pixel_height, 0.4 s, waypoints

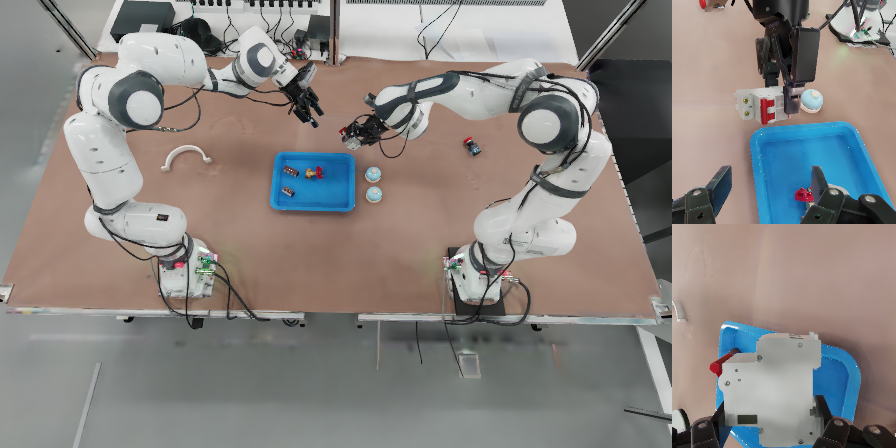R 70 1014 728, -65 76 -3, 75 65 12, 65. L -52 949 781, 61 72 -34, -23 -25 -94, 65. Camera 1170, 1 93 37, 100 -1 0

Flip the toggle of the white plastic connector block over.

R341138165495512507460 L324120218497502493501
